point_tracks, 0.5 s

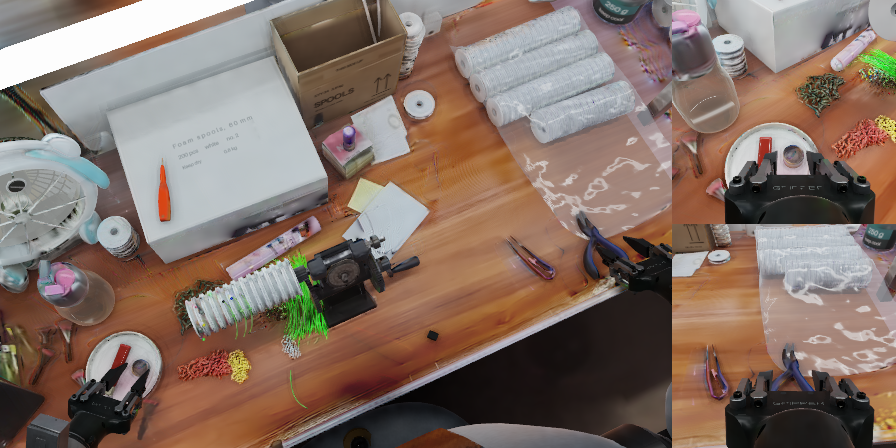R 449 33 1015, -23 -39 89, 95 -31 11, 47. L -312 227 972, 19 -39 90, 96 26 -9, 35. Camera 1018, 0 -35 -94
0: (665.4, 278.7, 0.908)
1: (594.7, 250.8, 1.011)
2: (632.0, 237.9, 1.018)
10: (93.0, 422.5, 0.864)
11: (151.5, 375.6, 0.969)
12: (118.2, 365.6, 0.975)

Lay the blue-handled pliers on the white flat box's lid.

0: (666.0, 278.8, 0.908)
1: (595.1, 251.1, 1.011)
2: (632.9, 238.0, 1.019)
10: (84.5, 426.0, 0.835)
11: (146.4, 377.4, 0.940)
12: (111.8, 366.6, 0.946)
